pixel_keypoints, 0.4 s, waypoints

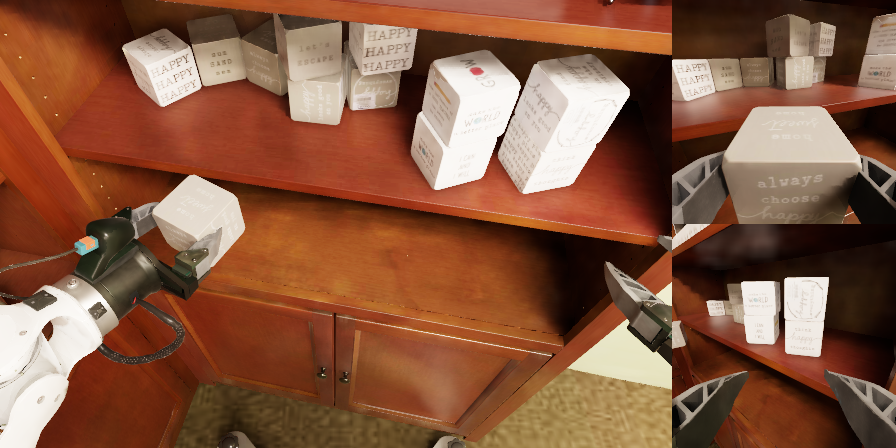R 313 40 462, -45 -60 67, 89 -36 27, 83. L -178 -3 574, 49 -54 68, 86 41 -29, 75. Camera 752, 0 -60 -80

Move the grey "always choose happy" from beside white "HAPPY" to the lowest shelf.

R892693500762587499834529502 L370629765441572739401540724
